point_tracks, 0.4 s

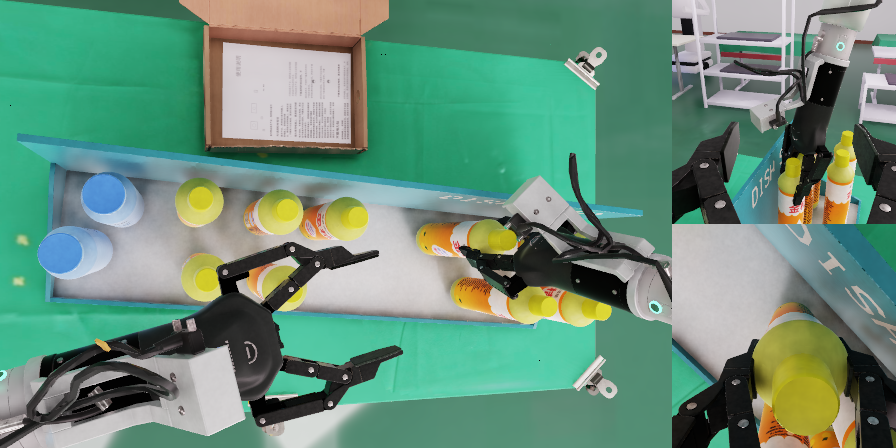R 193 20 776, -43 -16 89, 71 -67 22, 48. L 37 64 464, 94 -24 26, 24 97 3, 75. Camera 889, 26 -3 -96
0: (547.4, 257.6, 0.669)
1: (463.1, 256.1, 0.768)
2: (496.5, 221.7, 0.783)
10: (235.2, 346.8, 0.433)
11: (395.4, 360.3, 0.466)
12: (367.8, 245.8, 0.463)

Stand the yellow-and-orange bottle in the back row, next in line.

0: (544.2, 257.7, 0.673)
1: (464.8, 252.2, 0.774)
2: (490.0, 225.9, 0.786)
10: (235.4, 346.7, 0.433)
11: (395.8, 360.7, 0.466)
12: (367.8, 244.9, 0.463)
